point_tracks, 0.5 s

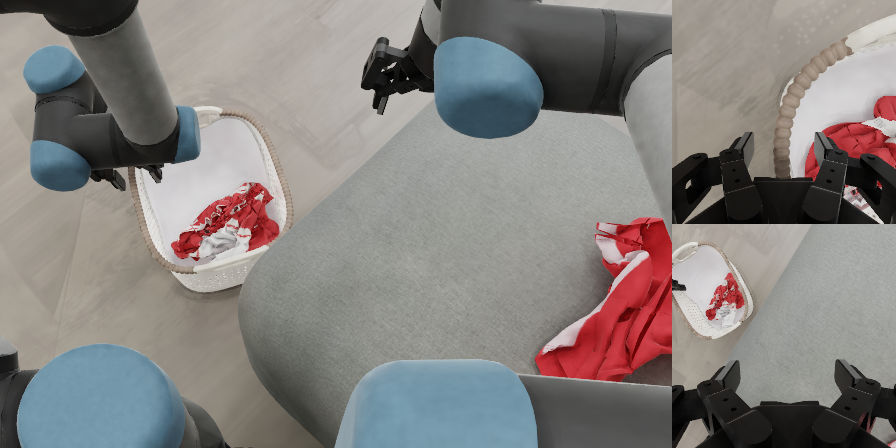R 94 -120 820, -12 39 91, 98 19 5, 85. L -335 -77 1279, 18 47 86, 97 -20 -10, 55. Camera 812, 0 -49 -87
0: (451.5, 46.2, 0.711)
1: (375.7, 103.6, 0.818)
2: (469.9, 122.5, 0.823)
10: (106.3, 138.3, 1.176)
11: (159.0, 173.7, 1.276)
12: (117.0, 183.0, 1.283)

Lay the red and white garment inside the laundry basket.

0: (451.5, 46.2, 0.711)
1: (375.6, 103.6, 0.818)
2: (469.9, 122.5, 0.823)
10: (72.8, 95.1, 1.081)
11: (139.2, 135.4, 1.180)
12: (80.2, 148.7, 1.189)
